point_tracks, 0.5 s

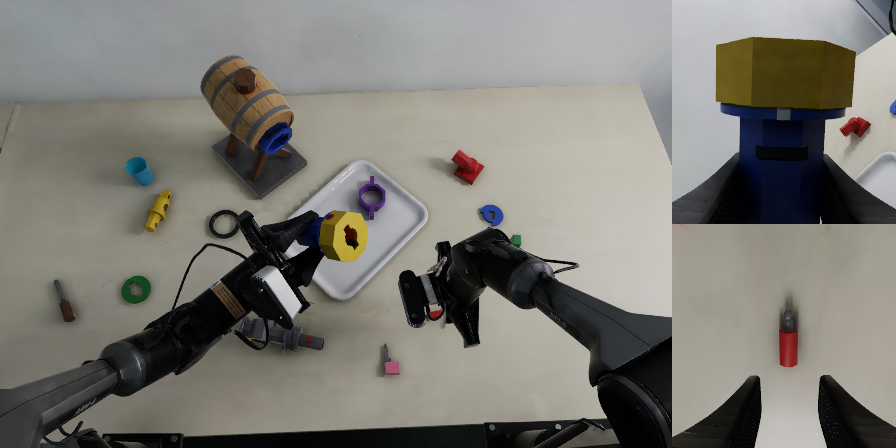R 183 135 813, -1 43 90, -18 -89 42, 35. L -28 12 657, 75 -60 30, 41 76 50, 41. Camera 857, 0 -44 -90
0: (463.7, 281.6, 0.705)
1: (450.8, 321.0, 0.801)
2: (441.7, 289.4, 0.824)
10: (243.7, 289.4, 0.621)
11: (324.7, 249.3, 0.672)
12: (305.3, 215.2, 0.642)

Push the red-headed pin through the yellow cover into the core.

0: (459.6, 287.3, 0.728)
1: (447.8, 324.9, 0.824)
2: (439.1, 294.7, 0.848)
10: (243.7, 289.4, 0.621)
11: (322.8, 245.9, 0.669)
12: (307.5, 219.1, 0.645)
